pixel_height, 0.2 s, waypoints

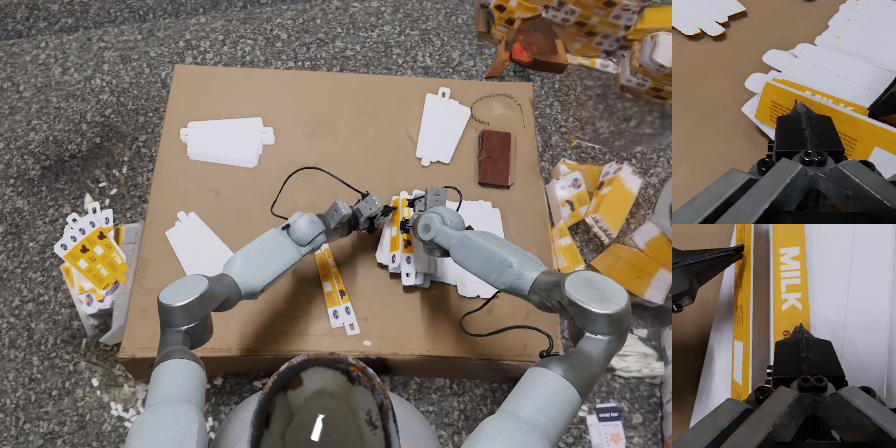R 211 1347 504, -9 92 37, 99 11 -4, 0. L 176 1335 548, 78 47 41, 46 0 -89, 0. Camera 1389, 1 94 35, 100 -1 0

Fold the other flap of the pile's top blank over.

R409227038499500500500 L400209047500500500500
